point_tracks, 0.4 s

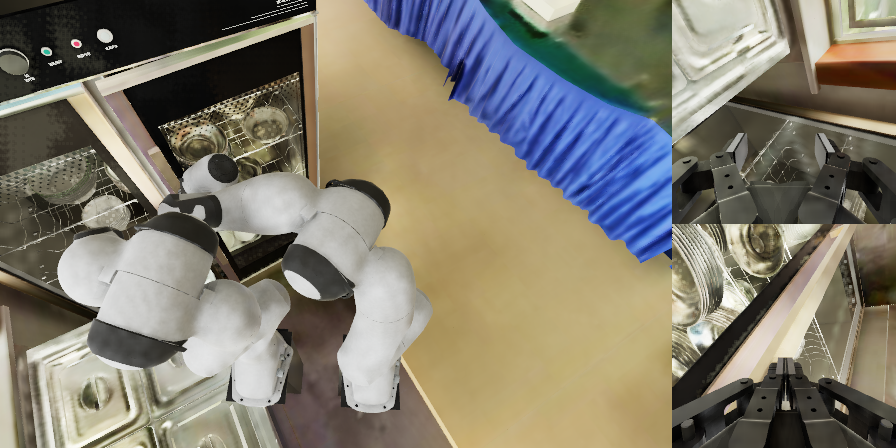R -451 -94 1036, -61 9 78, 4 100 -8, 1. L -662 197 995, -80 31 51, -60 -37 -71, 61. Camera 1259, 2 -48 -88
0: (195.6, 185.0, 0.942)
1: (183.4, 188.6, 1.037)
2: (183.4, 195.8, 1.035)
10: (123.1, 284.0, 0.933)
11: (86.7, 289.9, 0.966)
12: (117.3, 296.6, 1.023)

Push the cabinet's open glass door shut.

0: (194.2, 184.2, 0.952)
1: (182.5, 187.7, 1.047)
2: (182.5, 194.4, 1.046)
10: (123.1, 284.0, 0.933)
11: (86.6, 289.9, 0.966)
12: (117.2, 296.6, 1.023)
